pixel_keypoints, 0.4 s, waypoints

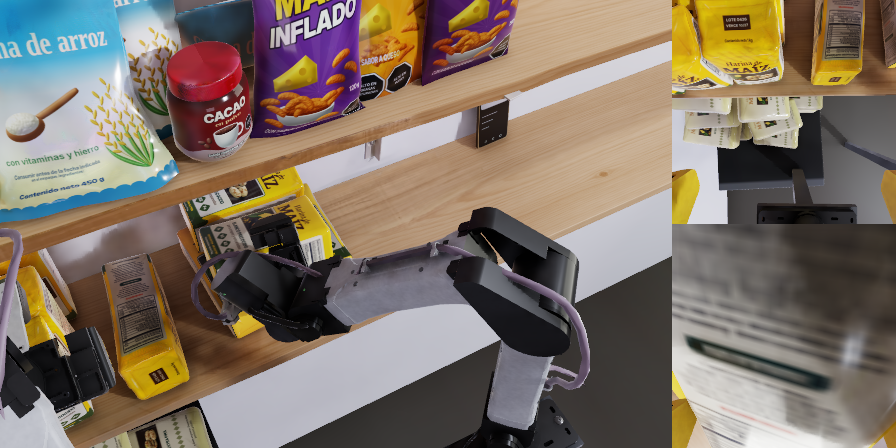R -75 48 950, -9 -38 92, -28 -87 -39, 94. L -295 160 624, -19 22 96, 90 -35 26, 94. Camera 915, 0 -62 -78

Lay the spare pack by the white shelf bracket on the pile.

R458626485465622487443521492 L164749500258710499147777502
